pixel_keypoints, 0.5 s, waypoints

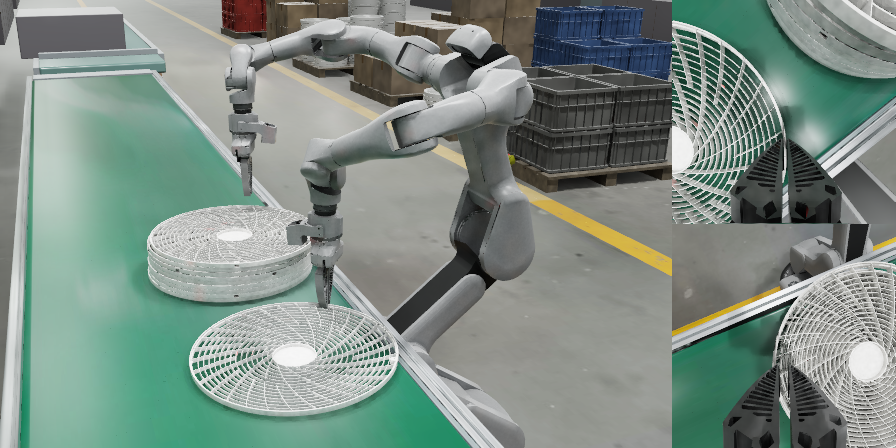R -267 -101 2323, 2 95 31, -7 31 -95, 15. L -28 193 1906, -1 93 37, 34 -34 87, 5. Camera 873, 0 -94 -34

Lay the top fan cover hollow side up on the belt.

R409395505412449507410456504 L488555501489619499487623503
